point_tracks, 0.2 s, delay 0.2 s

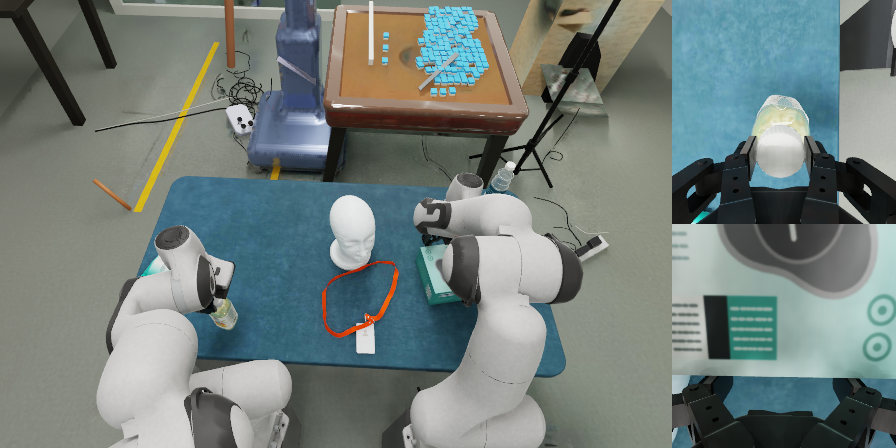R 356 71 1285, -1 58 82, -99 12 -10, 85. L -337 211 1050, 0 56 83, -12 82 -56, 40. Camera 1169, 1 -56 -83
0: (449.9, 224.4, 1.187)
1: (455.6, 242.9, 1.290)
2: (425.9, 246.7, 1.280)
10: (201.9, 280.9, 0.951)
11: (211.3, 310.1, 1.033)
12: (217.7, 289.8, 1.067)

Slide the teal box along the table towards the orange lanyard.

0: (452.9, 237.6, 1.153)
1: (458.2, 254.7, 1.258)
2: (428.1, 259.5, 1.246)
10: (199.2, 283.8, 0.959)
11: (210.5, 305.8, 1.052)
12: (212.8, 298.9, 1.064)
